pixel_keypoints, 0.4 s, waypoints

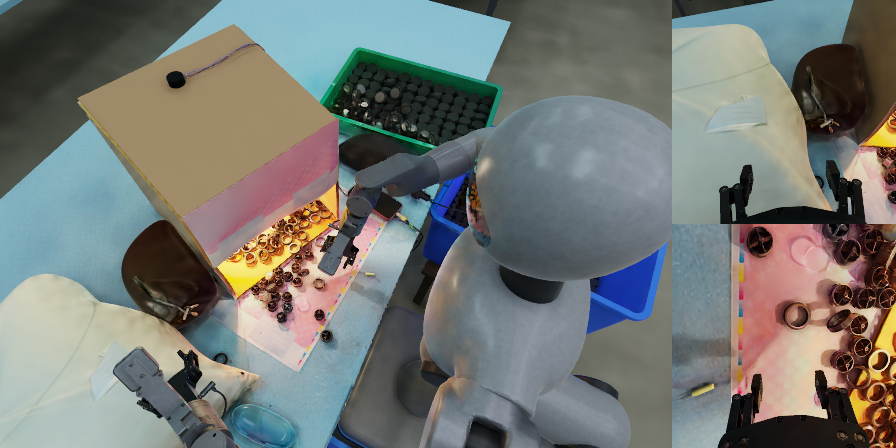R 0 92 1052, -24 61 75, -91 -42 5, 52. L -295 261 684, -62 -17 76, 65 -65 38, 70. Camera 1022, 0 -51 -86

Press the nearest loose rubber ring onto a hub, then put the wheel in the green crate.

R480548487493580501470576501
